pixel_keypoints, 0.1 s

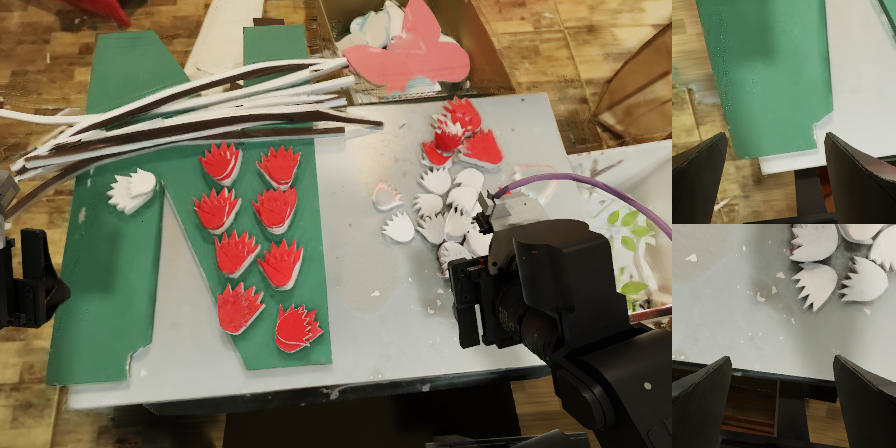R 182 97 561, -13 -20 97, 97 -22 9, 66. L -354 75 533, 5 -18 98, 100 8 -3, 63. Camera 700, 0 -37 -93

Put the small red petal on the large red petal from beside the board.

done
